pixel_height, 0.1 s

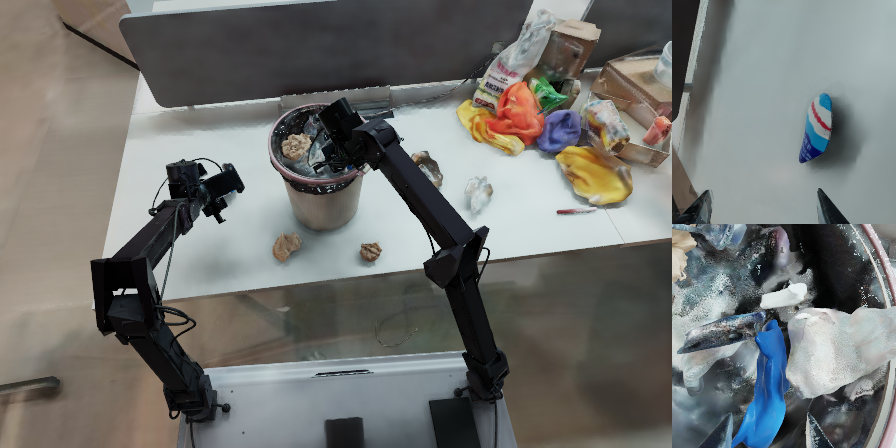R 15 691 635, -8 76 64, 88 -24 40, 35. L -332 813 638, -3 62 79, 45 71 -54, 50. Camera 957, -1 84 54, 100 1 0

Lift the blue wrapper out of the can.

R346153252499501501499 L210185144500500500501
